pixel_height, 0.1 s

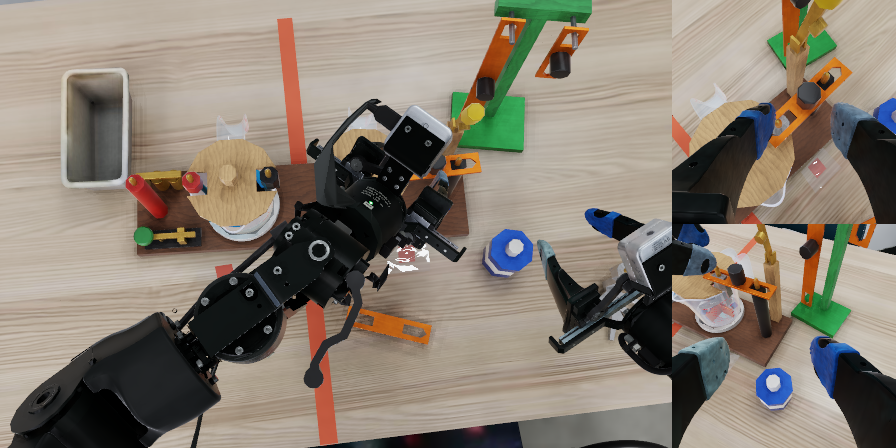R 215 625 148, -49 40 77, 85 0 53, 48. L 81 646 220, 48 63 61, 78 0 -62, 34. Camera 817, 0 97 25, 100 0 0

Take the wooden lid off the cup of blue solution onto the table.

R571236192500500500502 L387175176494501505501
